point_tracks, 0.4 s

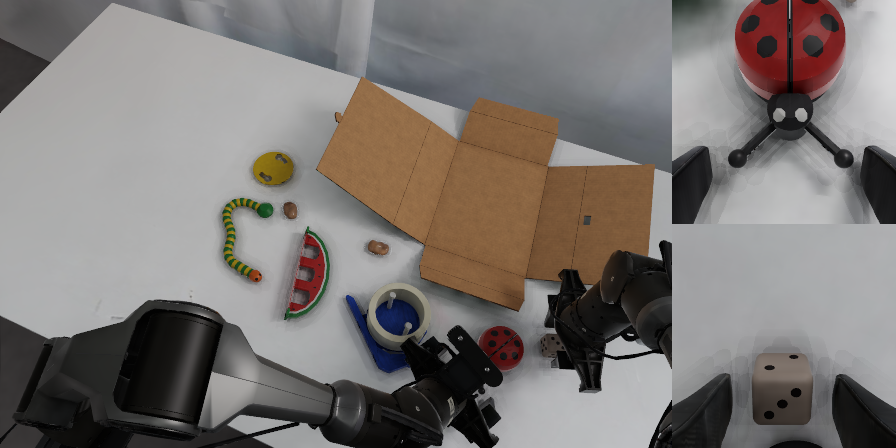R 325 174 709, 0 50 87, -7 87 -50, 53. L 182 220 695, 51 4 86, 59 71 -38, 84. Camera 732, 0 -49 -87
0: (596.9, 315.5, 0.605)
1: (554.6, 318.9, 0.727)
2: (562.6, 368.3, 0.691)
10: (435.4, 400.9, 0.591)
11: (488.9, 409.0, 0.675)
12: (438.8, 348.5, 0.715)

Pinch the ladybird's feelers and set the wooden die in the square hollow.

0: (595.2, 317.6, 0.608)
1: (553.4, 320.5, 0.730)
2: (561.2, 369.1, 0.695)
10: (436.8, 399.4, 0.593)
11: (491.2, 408.1, 0.675)
12: (440.7, 348.1, 0.716)
